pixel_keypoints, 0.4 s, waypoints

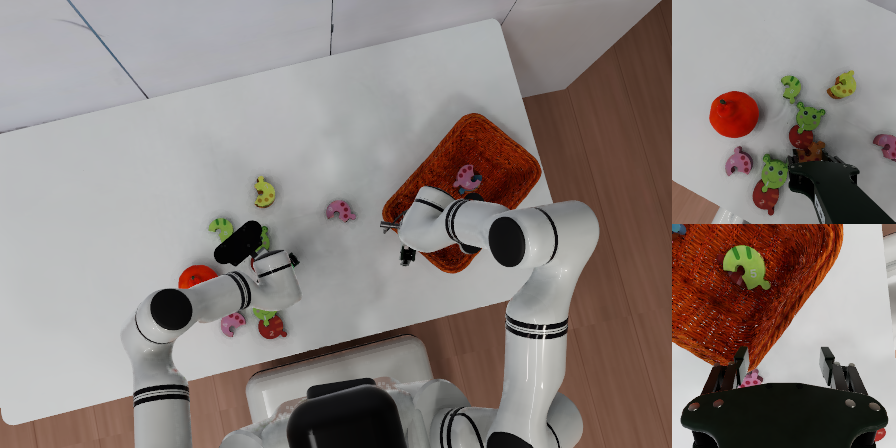R 132 29 1288, 0 13 99, -9 99 -13, 62. L -117 96 1392, -7 5 100, 77 -63 9, 50. Camera 1417, 0 -13 -99

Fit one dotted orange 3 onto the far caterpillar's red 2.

R577512500571489500568557500 L442572505454557504433584505
